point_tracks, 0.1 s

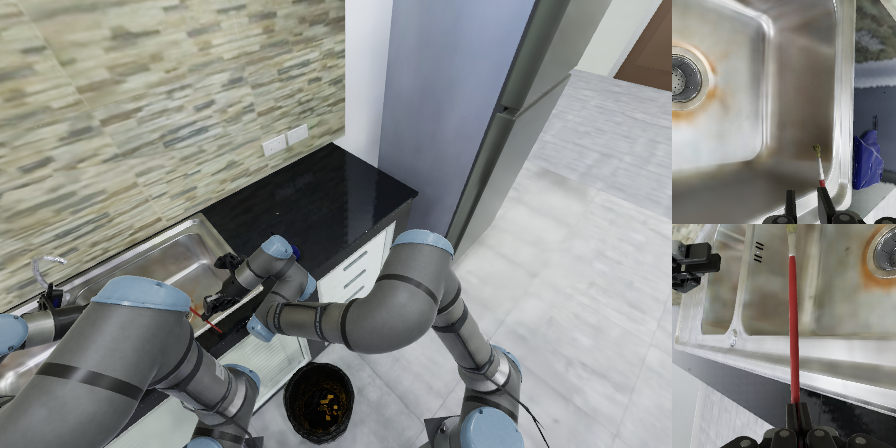R -380 268 852, -73 67 15, 36 19 91, 5. L -588 241 832, 52 0 85, 40 -88 -25, 18. Camera 872, -3 -68 -73
0: (233.7, 289.8, 0.833)
1: (202.7, 316.2, 0.841)
2: (209.2, 315.4, 0.863)
10: (76.0, 320.3, 0.730)
11: (131.4, 302.8, 0.827)
12: (128.4, 313.7, 0.837)

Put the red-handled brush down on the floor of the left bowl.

0: (198.6, 293.5, 0.827)
1: (164.7, 315.4, 0.835)
2: (170.8, 315.5, 0.853)
10: (75.8, 320.2, 0.729)
11: (131.3, 302.9, 0.827)
12: (128.3, 313.7, 0.836)
